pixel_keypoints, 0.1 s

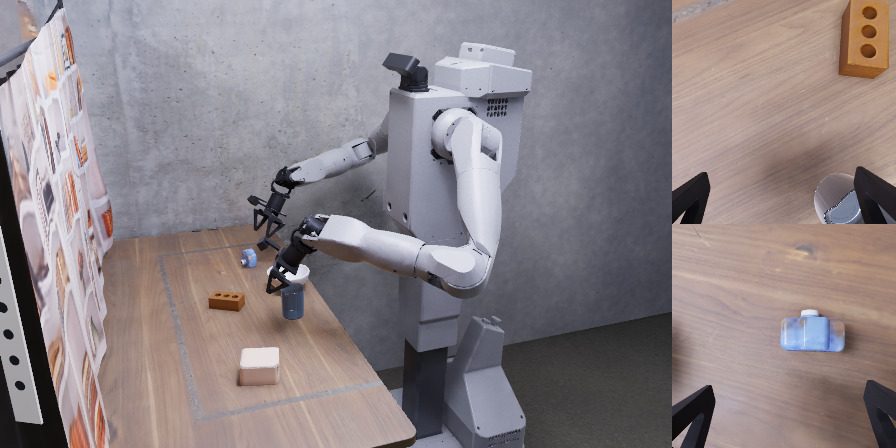R -268 26 2183, -43 90 0, -56 -26 79, 89. L -184 170 1737, -58 74 35, 9 -36 93, 89. Base. Head 0 54. Camera 905, 0 -94 -34

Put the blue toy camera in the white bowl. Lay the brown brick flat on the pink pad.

R438465503431516505418503505 L450543517434575518425600519
